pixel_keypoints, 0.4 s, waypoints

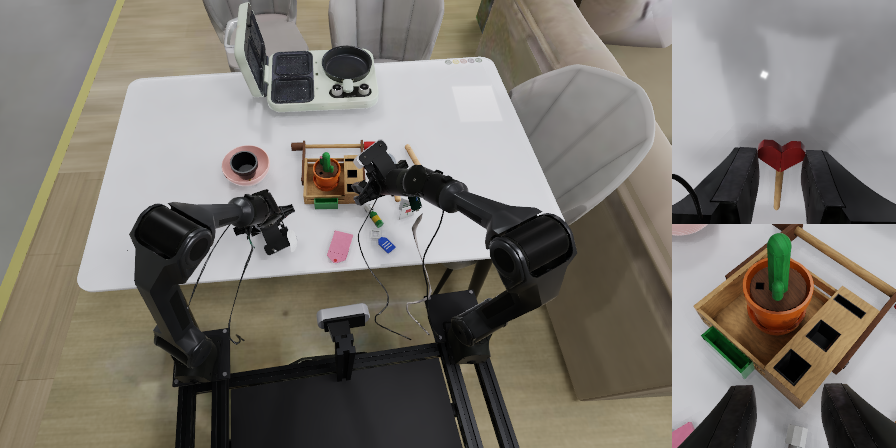R 69 -103 923, -46 -11 88, 74 -60 31, 33. L -187 2 1003, -17 16 97, -89 39 -22, 22. Camera 885, -1 -50 -87

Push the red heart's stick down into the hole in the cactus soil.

R551436510513451505530430510 L430491501424506502436499500
